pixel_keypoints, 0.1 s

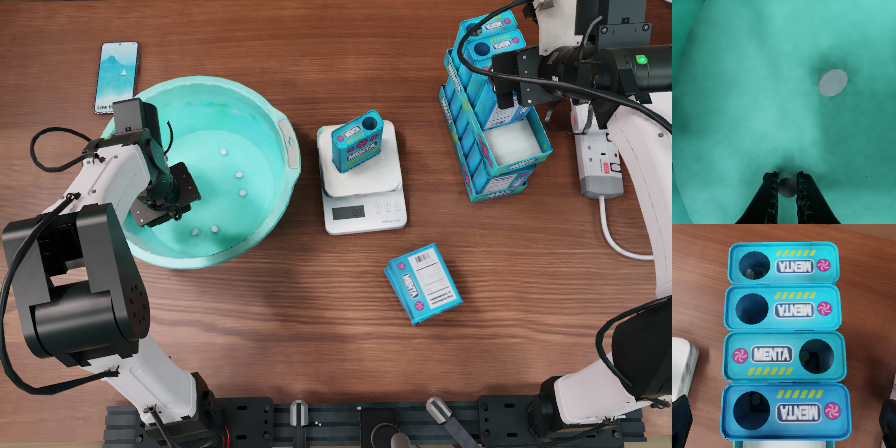R 252 -208 758, -16 -30 94, 96 -27 8, 88. L -266 -26 941, -3 24 97, 88 -45 13, 8. Camera 903, -2 -30 -95

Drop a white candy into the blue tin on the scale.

R737274500648284500726252500 L319418441344444450332451451
